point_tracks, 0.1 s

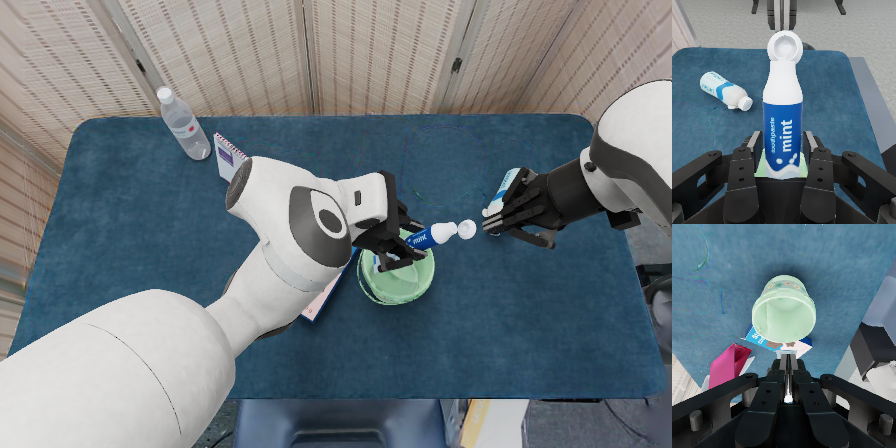R 249 0 623, -53 35 77, 4 92 -39, 1. L 134 28 679, 77 24 60, 2 92 -39, 37. Camera 896, -2 -38 -92
0: (572.4, 192.2, 0.530)
1: (495.0, 217.8, 0.627)
2: (497.7, 230.4, 0.619)
10: (363.8, 223.8, 0.607)
11: (417.1, 256.7, 0.667)
12: (413.8, 224.9, 0.690)

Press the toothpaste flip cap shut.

0: (571.7, 192.2, 0.530)
1: (494.6, 218.3, 0.627)
2: (497.1, 230.3, 0.619)
10: (363.8, 223.9, 0.607)
11: (416.1, 246.2, 0.675)
12: (414.9, 235.0, 0.682)
